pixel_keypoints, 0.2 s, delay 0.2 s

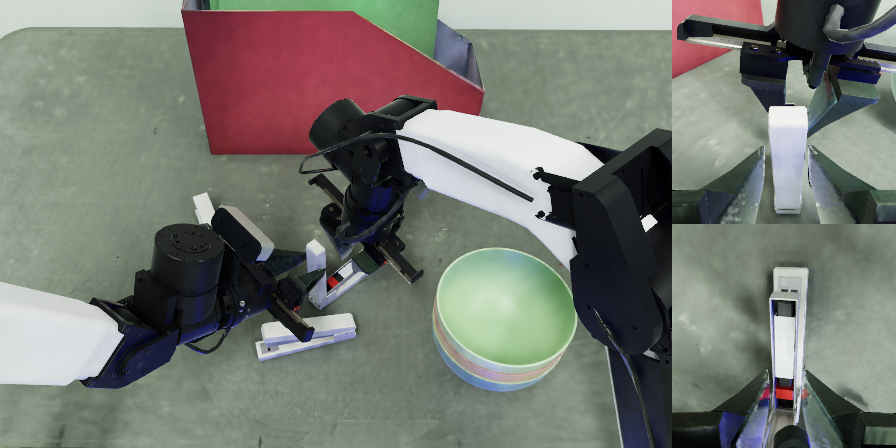R 19 45 784, -15 54 83, 64 69 -33, 18. L -31 50 732, 68 -21 70, 66 58 -47, 27. Camera 691, 0 -62 -78

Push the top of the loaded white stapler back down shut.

R534462488504530489522558491 L390610500485581501461548499
